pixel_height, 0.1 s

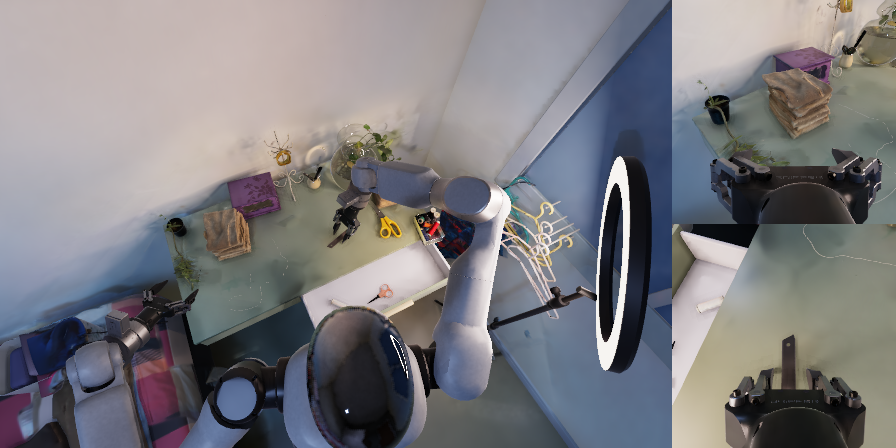R -4 1052 481, -30 91 -27, -68 0 74, 42. L -474 937 275, 23 56 80, 96 -1 -27, 102. Camera 1170, -1 89 45, 100 1 0

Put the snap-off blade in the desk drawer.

R339237118500500500495
